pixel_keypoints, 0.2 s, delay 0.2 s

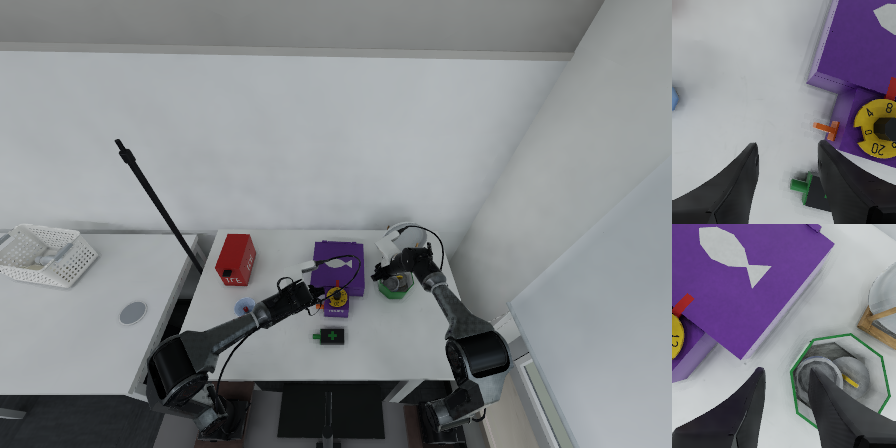R 154 152 895, -25 29 93, 81 -46 36, 29. L -109 231 830, -9 30 95, 95 -25 17, 41. Camera 934, 2 -66 -75

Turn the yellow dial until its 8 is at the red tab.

R562559499539572498552559502 L464609503477607504455617501
